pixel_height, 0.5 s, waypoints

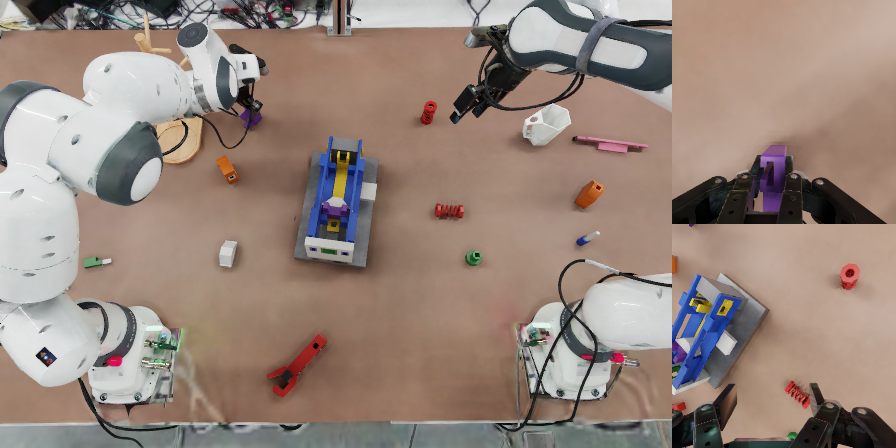R 291 766 538, -33 94 -13, 81 35 48, 70. L -251 985 716, 15 97 19, 81 -1 -58, 22. Camera 1039, 0 94 34, 100 0 0

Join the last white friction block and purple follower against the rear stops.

R457102320514484513485 L253095111497492494478
